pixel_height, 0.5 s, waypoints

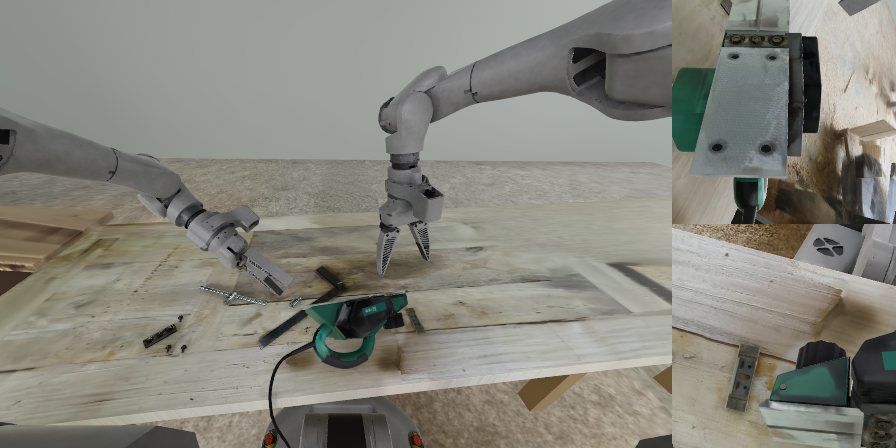R 169 390 432, 11 98 -14, -93 5 -37, 119. L -121 407 372, 79 52 -34, 32 -81 -49, 119. Base. Camera 610, 0 54 84, 100 -1 0

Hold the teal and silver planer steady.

R404263221 L282287204500500500500 B520500498
